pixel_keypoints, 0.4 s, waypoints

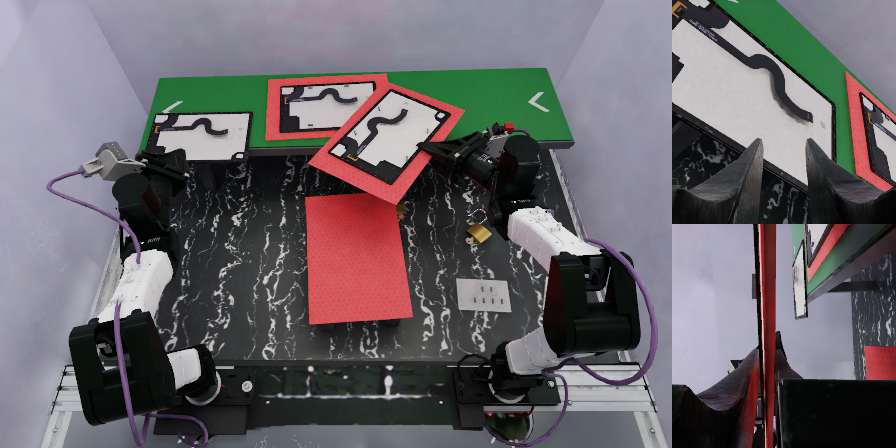R 180 -156 883, -65 -60 47, 5 57 82, 6. L -328 -139 896, -16 -84 53, 71 -47 -53, 22. Camera 952, -3 -51 -86

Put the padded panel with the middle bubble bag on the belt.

R639385529624318542622329536 L338470500347389498334408502
